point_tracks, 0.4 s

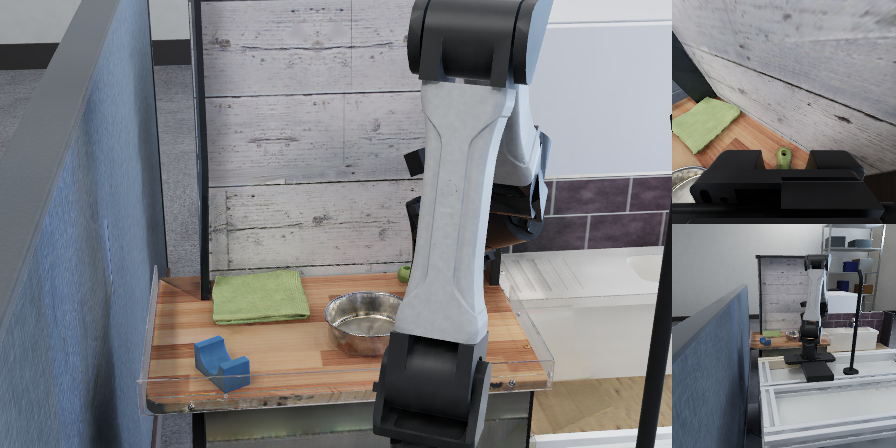R 100 67 1231, -55 19 82, 77 -26 58, 14. Camera 582, 0 -91 -41
0: (490.5, 265.2, 1.133)
1: (411.2, 285.7, 1.221)
2: (432.6, 277.0, 1.241)

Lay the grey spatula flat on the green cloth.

0: (458.9, 233.2, 1.101)
1: (383.7, 254.3, 1.192)
2: (396.7, 249.3, 1.204)
